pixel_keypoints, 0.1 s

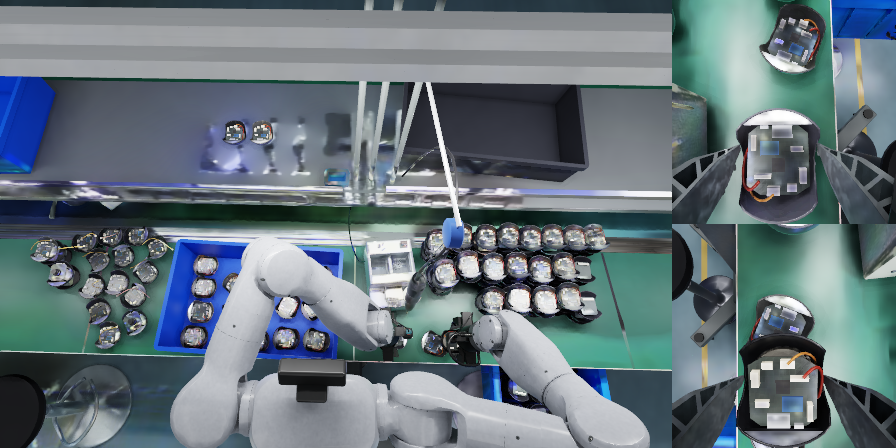R 336 337 1128, -20 33 92, 2 -94 35, 64. L 169 332 1152, 37 32 87, 0 94 -35, 65. Camera 1254, -1 -35 -94

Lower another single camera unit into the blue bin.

R638670500617694502615656498 L534653466547679471546641467
